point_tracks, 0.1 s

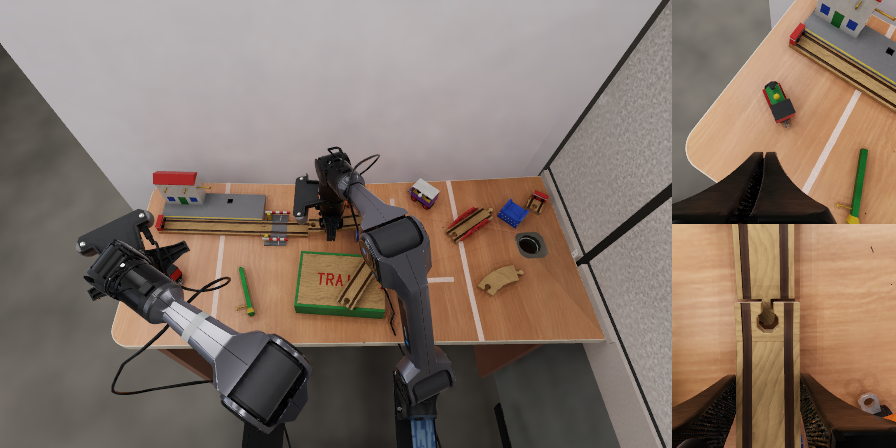R -15 -4 1019, -6 50 87, 2 -87 50, 40. L -351 85 762, -26 11 96, 83 -48 29, 1. Camera 921, 0 -50 -86
0: (332.4, 195.7, 0.915)
1: (329.8, 233.0, 1.004)
2: (330.5, 212.4, 1.033)
10: (134.9, 268.9, 0.648)
11: (153.6, 266.4, 0.765)
12: (142.7, 272.2, 0.759)

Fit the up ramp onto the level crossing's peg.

0: (332.5, 197.5, 0.916)
1: (329.9, 232.2, 1.008)
2: (330.4, 215.8, 1.031)
10: (135.0, 268.8, 0.648)
11: (153.7, 266.4, 0.766)
12: (142.7, 272.2, 0.759)
